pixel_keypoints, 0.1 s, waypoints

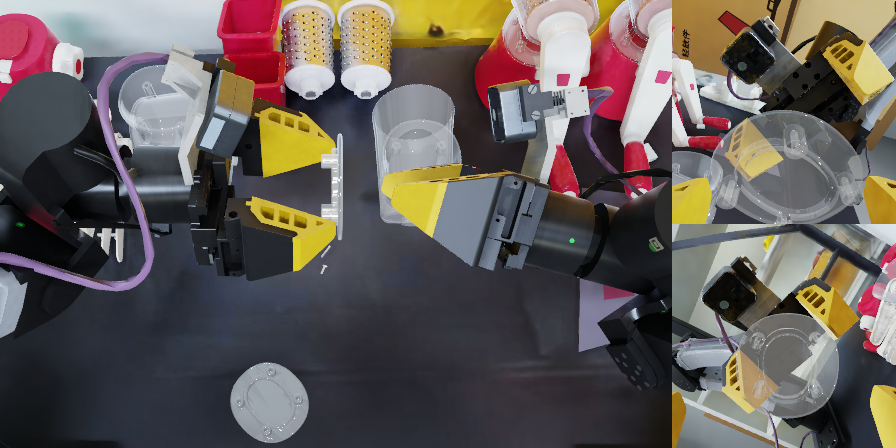R 49 -24 523, -96 -26 -3, 0 -14 99, 92. L -12 -28 529, 100 1 1, 0 75 -66, 74. Camera 726, 0 -37 -93

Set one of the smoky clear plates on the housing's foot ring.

R711515505561463502550441510 L321443502482506511485390492
